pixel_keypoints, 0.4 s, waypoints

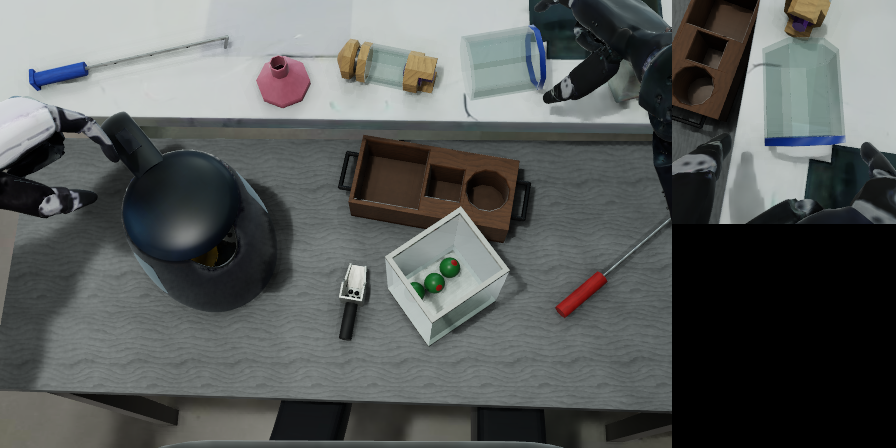R 221 -175 866, -41 25 88, -11 -97 23, 89, tips -1 81 171, -6 185 176, -10 98 117, -31 99 119, -48 100 120. L -217 -45 757, 64 37 68, 46 -88 5, 32, tips -8 108 159, -6 166 167, 8 110 110, 33 113 109, 41 115 111. Camera 849, -8 -31 -95

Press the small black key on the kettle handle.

R780141499714300497694162503 L175252486279356507244411497
